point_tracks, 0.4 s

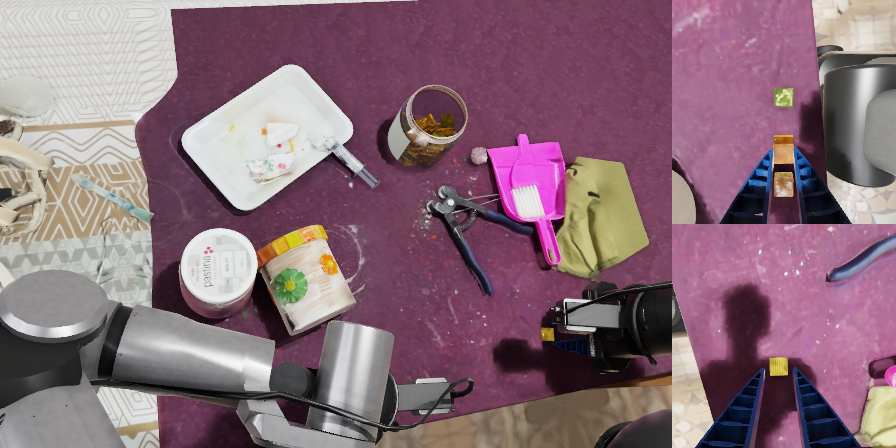R 337 163 896, -43 26 86, 2 -95 30, 28. L 28 241 813, 9 29 95, 8 95 -30, 18. Camera 859, 17 -30 -94
0: (628.1, 322.4, 0.792)
1: (561.5, 348.2, 0.889)
2: (558.7, 316.3, 0.903)
10: (350.5, 400.3, 0.699)
11: (357.8, 415.7, 0.807)
12: (355.4, 386.4, 0.819)

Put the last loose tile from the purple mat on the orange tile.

0: (621.3, 324.2, 0.805)
1: (556.4, 349.2, 0.901)
2: (553.8, 318.5, 0.916)
10: (351.5, 400.1, 0.705)
11: (358.1, 412.6, 0.815)
12: (356.2, 389.4, 0.824)
